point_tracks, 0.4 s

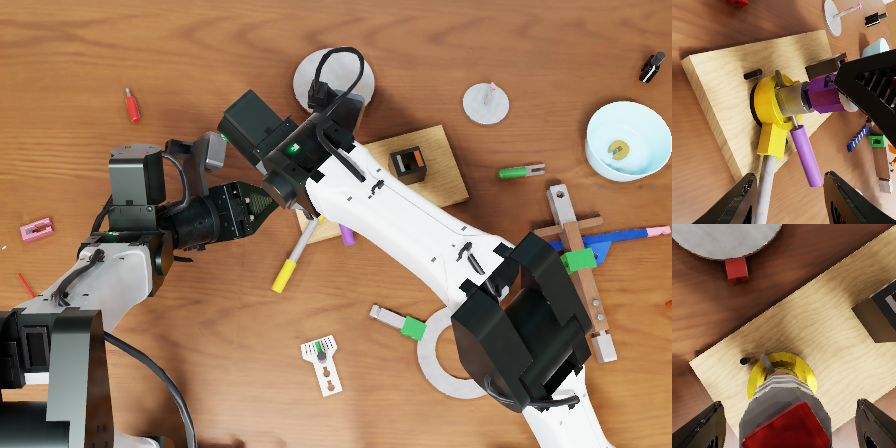R -5 -71 858, 18 -14 97, 95 27 -14, 58. L -89 -28 860, 76 -23 60, 60 -10 -79, 31. Camera 898, 0 -33 -94
0: (312.0, 175.4, 0.742)
1: (303.9, 161.2, 0.864)
2: (361.0, 176.8, 0.853)
10: (183.9, 223.7, 0.788)
11: (277.8, 199.5, 0.840)
12: (257.3, 204.5, 0.881)

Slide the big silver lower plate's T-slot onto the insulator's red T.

0: (312.6, 173.3, 0.733)
1: (302.6, 157.4, 0.854)
2: (360.7, 173.4, 0.845)
10: (183.9, 223.7, 0.788)
11: (277.6, 199.6, 0.841)
12: (257.6, 204.4, 0.880)
